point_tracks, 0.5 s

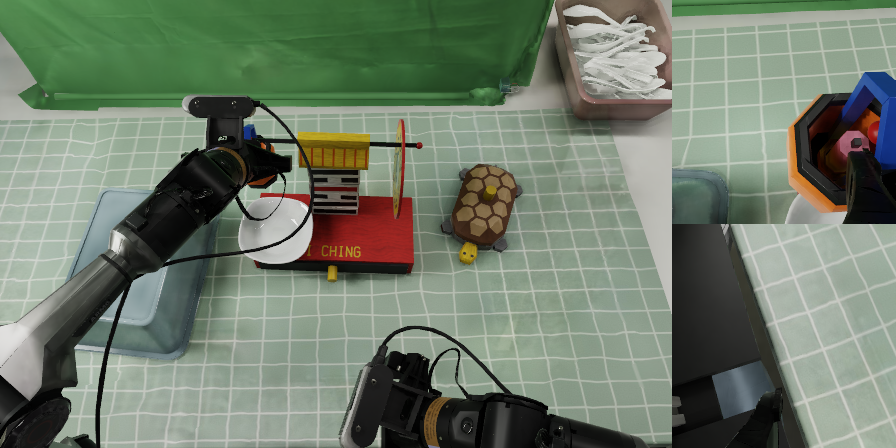R 35 229 608, -53 21 82, 32 -85 42, 92. L -128 -105 730, 5 -32 95, 100 3 -4, 9. Camera 848, -2 -45 -89
0: (432.8, 423.4, 0.510)
1: (351.1, 460.6, 0.584)
2: (378.0, 367.4, 0.632)
10: (227.2, 169.6, 0.617)
11: (258.1, 152.2, 0.730)
12: (238.7, 151.6, 0.731)

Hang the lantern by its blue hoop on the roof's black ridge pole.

0: (432.5, 423.5, 0.509)
1: (350.9, 461.2, 0.584)
2: (378.0, 367.2, 0.632)
10: (240.1, 171.6, 0.616)
11: (265.8, 154.7, 0.729)
12: (252.2, 154.2, 0.730)
